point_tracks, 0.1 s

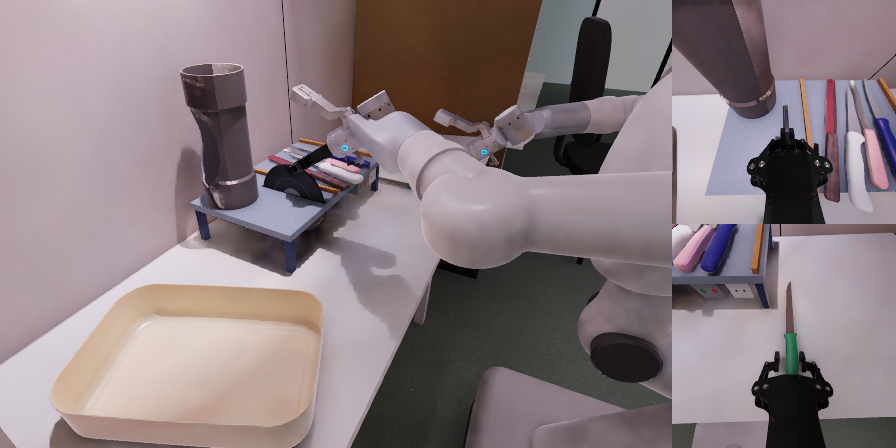R 271 -134 1118, -63 39 67, 49 -47 73, 35. L -97 -125 894, -71 27 64, 49 -46 74, 6. Camera 541, 0 -84 -54
0: (467.8, 155.2, 1.038)
1: (428.5, 180.4, 1.098)
2: (434.6, 173.0, 1.138)
10: (330.5, 148.0, 0.817)
11: (296.5, 167.1, 0.903)
12: (289.9, 171.2, 0.884)

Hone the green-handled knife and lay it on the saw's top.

0: (469.9, 156.5, 1.040)
1: (430.6, 181.6, 1.100)
2: (436.5, 174.2, 1.140)
10: (330.5, 148.1, 0.817)
11: (295.8, 167.6, 0.901)
12: (290.8, 170.8, 0.887)
